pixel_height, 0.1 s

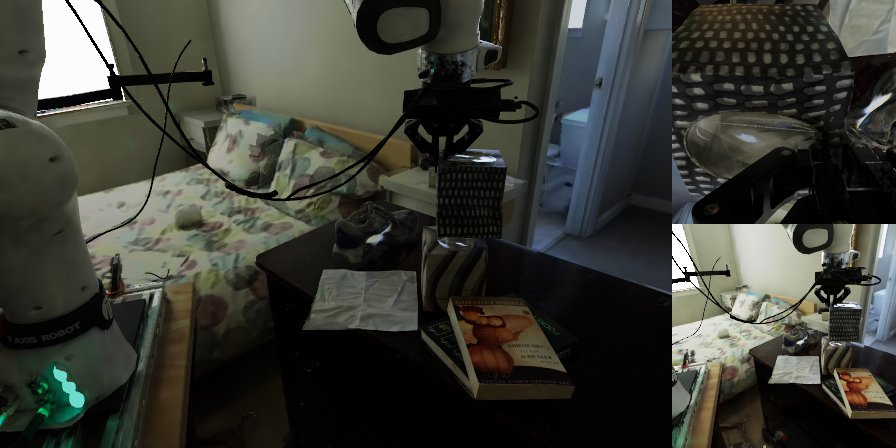R 176 249 738, 6 96 29, -98 0 21, 10. Camera 525, -2 44 90, 100 6 0

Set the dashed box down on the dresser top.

R441166273500500500490
